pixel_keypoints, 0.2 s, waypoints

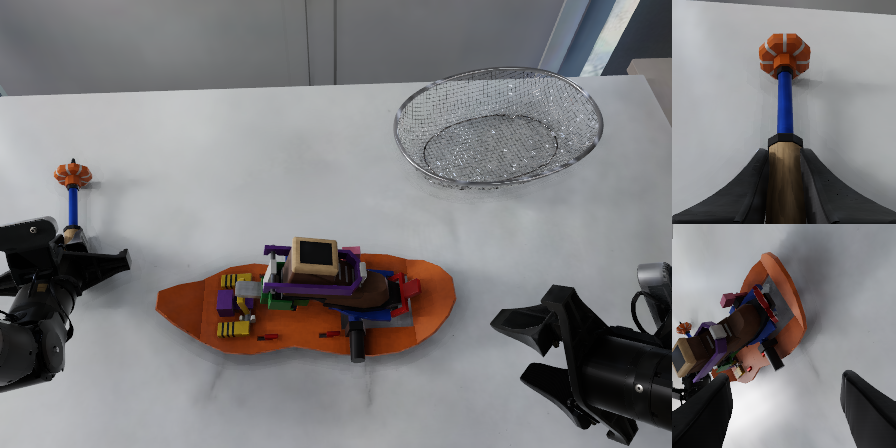R 174 116 515, -54 -4 84, 49 79 36, 65. L -348 25 726, -21 -47 86, 97 -18 13, 20. Camera 643, 0 -56 -83

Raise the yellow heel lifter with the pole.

R817741500667633499703735501 L214609499243527497228531501
